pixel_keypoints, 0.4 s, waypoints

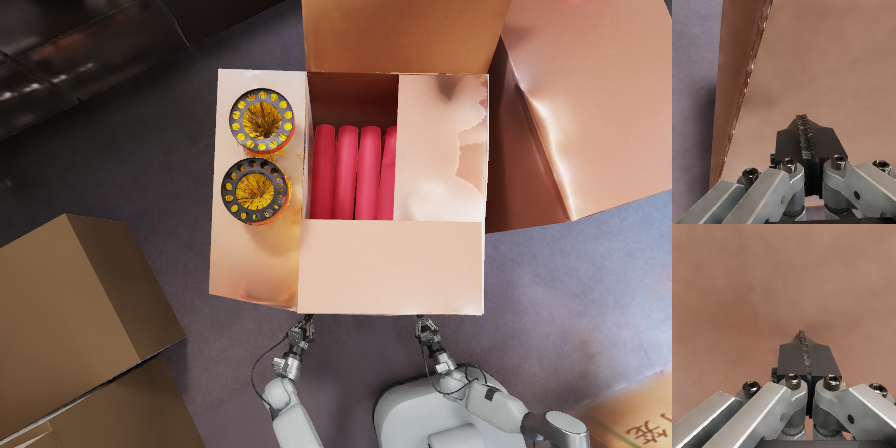R 296 301 1381, -34 -86 37, 84 -45 -28, 0. L -82 298 1309, 32 -76 57, 92 10 -38, 0. Camera 1794, 0 -8 -100

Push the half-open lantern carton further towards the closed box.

R592668500576624500580620501 L464674501480627500474625500
